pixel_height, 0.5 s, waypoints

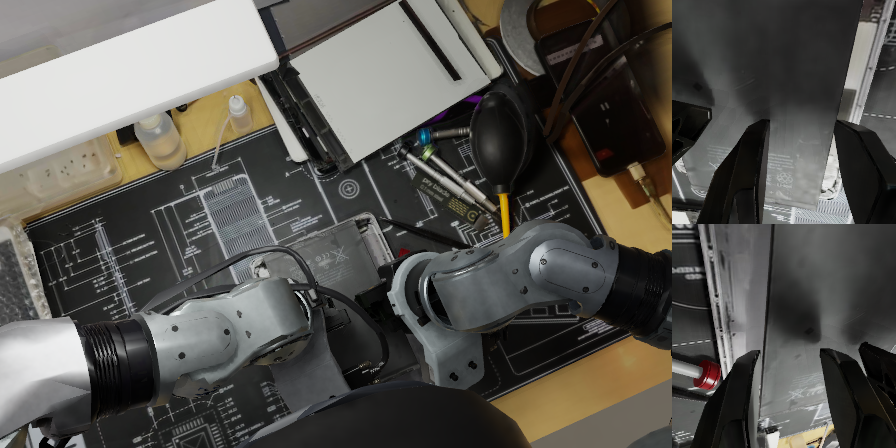R 38 664 121, -36 92 13, -85 -27 -46, 30. L -28 667 97, 13 98 13, -90 17 -40, 32. Camera 700, 0 96 28, 100 0 0

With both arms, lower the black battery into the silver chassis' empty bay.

R393304033499500500499 L325327032501502498498
